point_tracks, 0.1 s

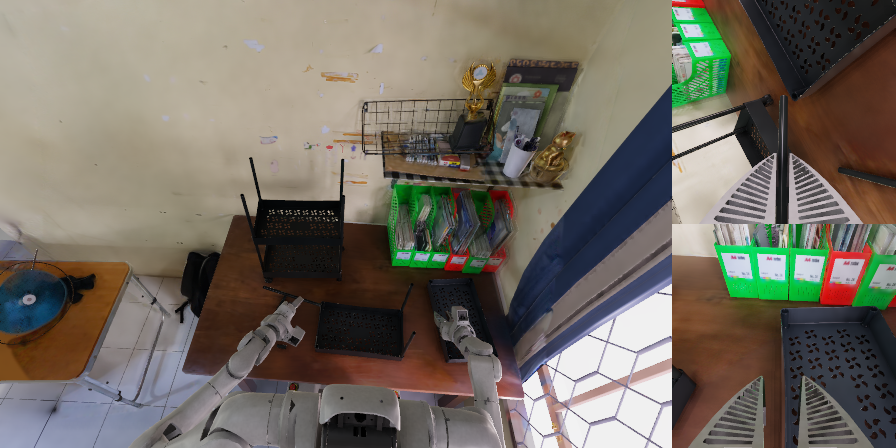R 427 367 1376, -4 -11 99, 100 -2 4, 39. L -142 300 1327, 29 -21 93, -54 77 34, 10. Camera 1389, 2 -62 -78
0: (453.2, 327.3, 1.257)
1: (434.6, 315.2, 1.375)
2: (449.0, 314.8, 1.377)
10: (286.3, 315.3, 1.215)
11: (297.5, 303.7, 1.333)
12: (301.4, 298.3, 1.322)

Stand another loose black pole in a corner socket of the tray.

0: (453.2, 327.4, 1.257)
1: (434.4, 315.3, 1.375)
2: (449.1, 314.8, 1.377)
10: (291.8, 310.2, 1.212)
11: (303.9, 297.1, 1.326)
12: (307.9, 295.3, 1.318)
